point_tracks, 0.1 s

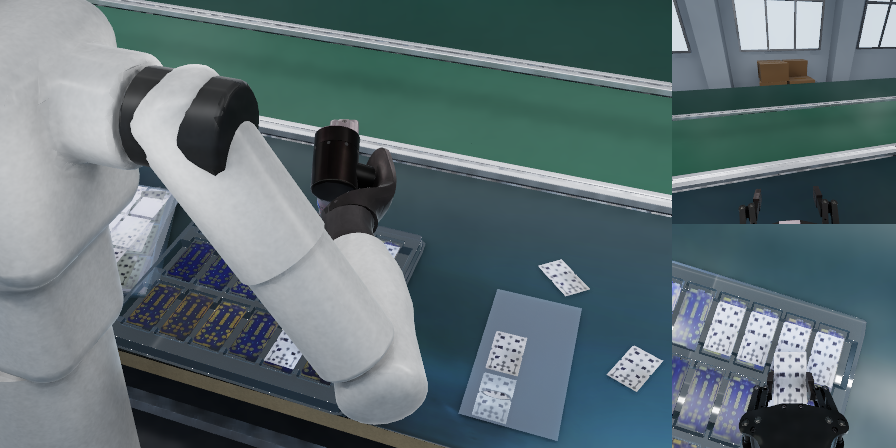R 11 39 1237, 5 44 90, 100 3 -7, 43. L -358 -248 1412, 46 -27 85, 88 28 -38, 71. Camera 830, 0 -80 -60
0: (339.8, 214.2, 1.129)
1: (322.6, 249.0, 1.239)
2: (363.6, 250.4, 1.235)
10: (80.6, 90.6, 1.310)
11: (151.1, 87.2, 1.395)
12: (110.3, 75.9, 1.429)

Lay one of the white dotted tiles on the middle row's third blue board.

0: (270.1, 220.2, 1.119)
1: (266.1, 254.1, 1.230)
2: (303.1, 260.4, 1.218)
